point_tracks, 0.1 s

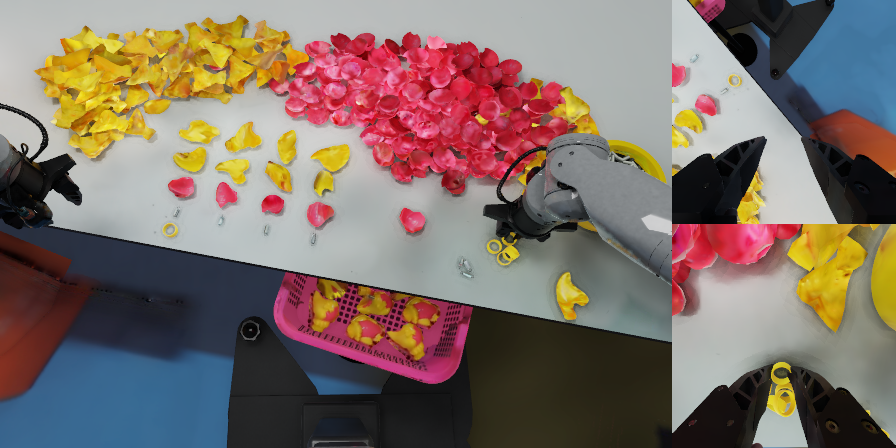R 319 24 872, 1 32 95, 98 20 -7, 23. L -445 -23 773, 1 32 95, -77 60 -20, 43. Camera 853, -1 -32 -95
0: (536.7, 214.7, 0.758)
1: (499.1, 234.6, 0.873)
2: (522.9, 239.4, 0.870)
10: (12.8, 179.8, 0.659)
11: (43.4, 221.7, 0.766)
12: (78.0, 198.4, 0.779)

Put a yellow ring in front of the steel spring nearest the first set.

0: (541.7, 210.5, 0.740)
1: (509.1, 232.5, 0.855)
2: (520.4, 234.8, 0.853)
10: (12.8, 180.0, 0.659)
11: (43.4, 221.9, 0.767)
12: (78.0, 198.5, 0.779)
